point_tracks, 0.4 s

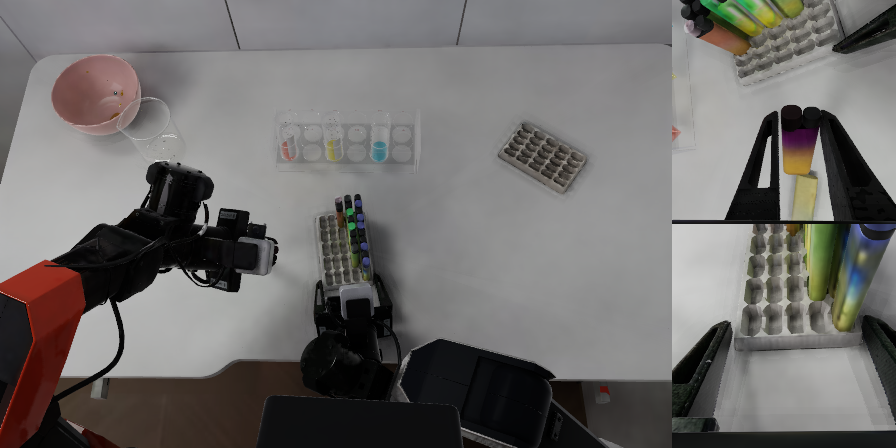R 19 92 891, -10 -70 70, 99 -11 2, 78. L -96 40 827, 72 10 69, -13 99 -1, 22. Camera 868, -4 -40 -92
0: (358.5, 352.6, 0.806)
1: (316.7, 288.4, 0.890)
2: (380.6, 280.9, 0.892)
10: (191.7, 246.5, 0.744)
11: (265.6, 267.4, 0.826)
12: (269.4, 237.9, 0.827)

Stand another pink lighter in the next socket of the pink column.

0: (358.7, 352.6, 0.806)
1: (320.6, 287.9, 0.890)
2: (376.9, 281.3, 0.892)
10: (215.6, 235.1, 0.775)
11: (298.1, 243.6, 0.832)
12: (297.9, 229.5, 0.834)
